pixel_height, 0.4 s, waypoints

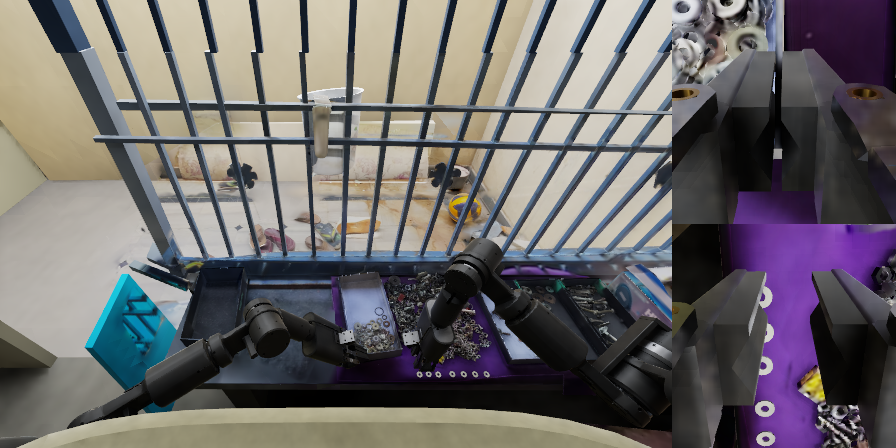R 207 739 304, -2 100 4, -1 -4 100, 18. L 69 770 323, 64 77 9, 13 0 -99, 3. Base. Camera 812, 0 68 73, 100 0 0

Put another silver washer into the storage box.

R421370032496501498502 L361355043500500500497 B500500500
